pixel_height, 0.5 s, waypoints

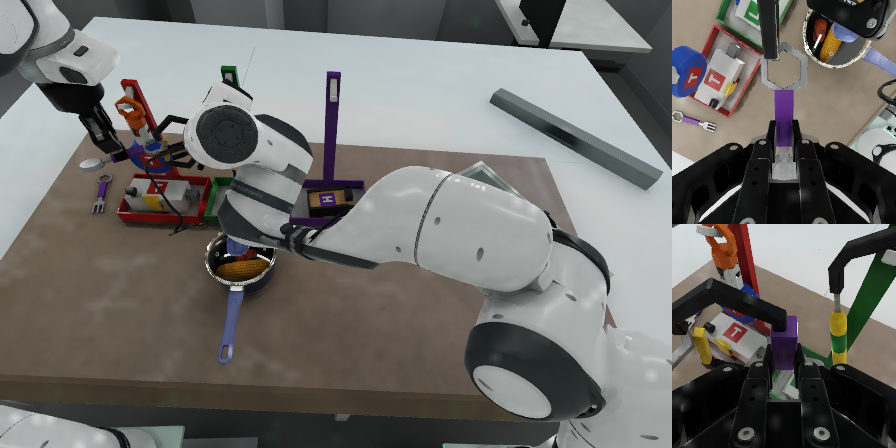R -251 513 551, -41 64 65, 85 1 53, 19. L -374 472 477, 5 100 3, 52 0 -86, 18. Camera 851, 4 82 57, 100 -5 0

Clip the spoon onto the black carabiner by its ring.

R202144336500500499481 L123143386500499499483
